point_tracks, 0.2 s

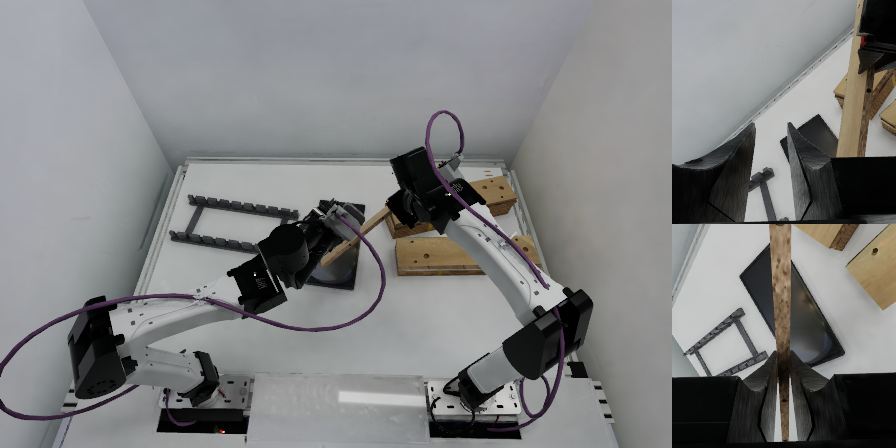R 136 -39 862, 3 -15 99, 62 77 10, 8. L 2 -36 772, 51 -73 46, 76 63 16, 25. Camera 972, -1 -57 -82
0: (404.0, 213.0, 0.744)
1: (392.2, 201.9, 0.861)
2: (399.7, 211.5, 0.864)
10: (304.5, 251.0, 0.717)
11: (345.2, 213.1, 0.775)
12: (328.6, 199.1, 0.768)

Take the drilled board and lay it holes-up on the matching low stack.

0: (437.7, 225.4, 0.764)
1: (423.5, 208.9, 0.878)
2: (426.6, 216.6, 0.882)
10: (286.6, 236.4, 0.757)
11: (315.9, 199.1, 0.832)
12: (299.4, 188.0, 0.820)
